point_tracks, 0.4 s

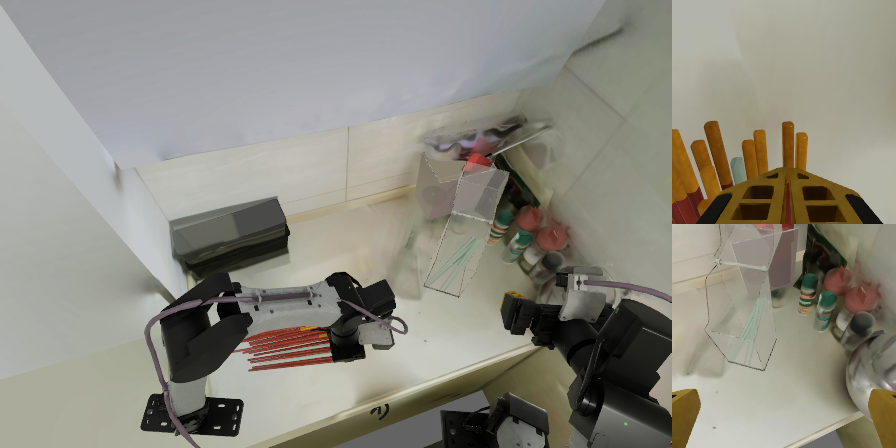R 350 128 636, 5 -39 92, 100 6 -2, 94. L 25 281 835, 7 65 75, 13 74 -66, 0. Camera 875, 0 -56 -83
0: (583.7, 349.3, 0.525)
1: (509.8, 297.6, 0.637)
2: (578.3, 302.1, 0.634)
10: (344.2, 327.0, 0.745)
11: (347.9, 355.7, 0.829)
12: (346.6, 346.9, 0.842)

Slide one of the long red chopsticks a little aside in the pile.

0: (583.6, 349.3, 0.525)
1: (509.7, 297.6, 0.637)
2: (578.2, 302.2, 0.634)
10: (343.9, 330.5, 0.764)
11: (343.8, 359.9, 0.845)
12: (342.4, 351.4, 0.859)
